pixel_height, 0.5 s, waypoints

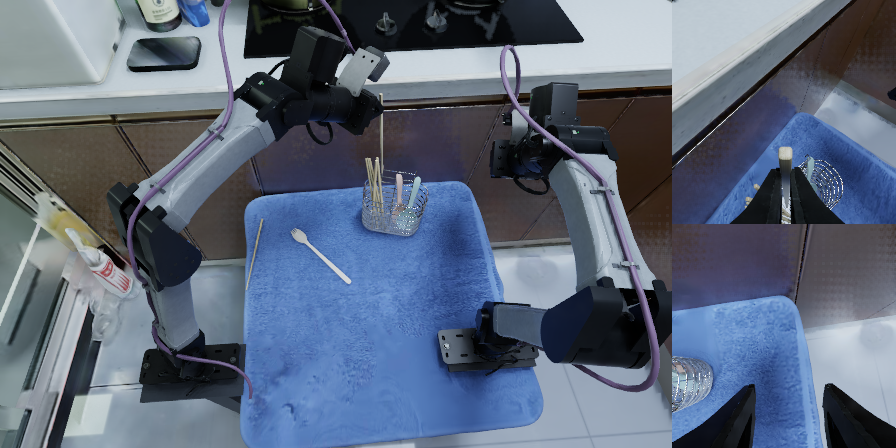R 330 586 504, 4 81 58, 100 0 -7, 35. L 68 480 547, 70 52 48, 63 -14 -76, 4. Camera 840, -1 85 53, 100 1 0

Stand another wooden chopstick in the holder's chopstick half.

R504164254500500500501 L376121337501503498496
